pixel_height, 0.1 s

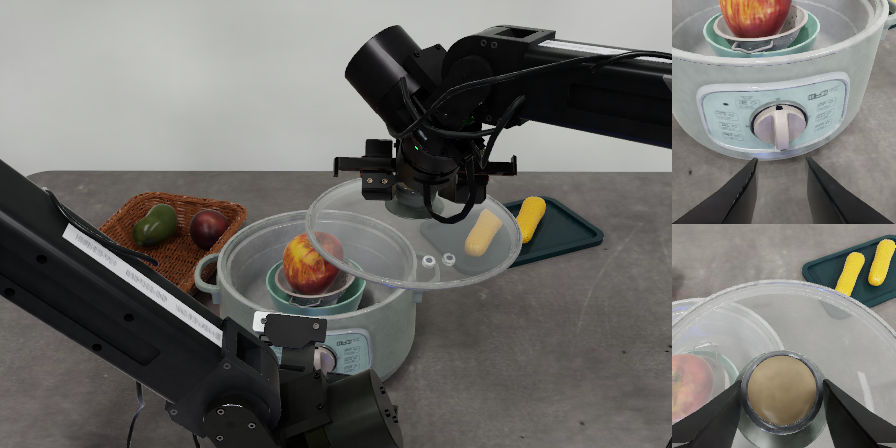R 86 333 643, 1 69 73, 100 2 -3, 46. L -26 481 508, 10 44 89, 99 3 -12, 25. Camera 581, 0 50 86, 100 0 0

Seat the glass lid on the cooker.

R397186249501504495454 L310384101500500500499
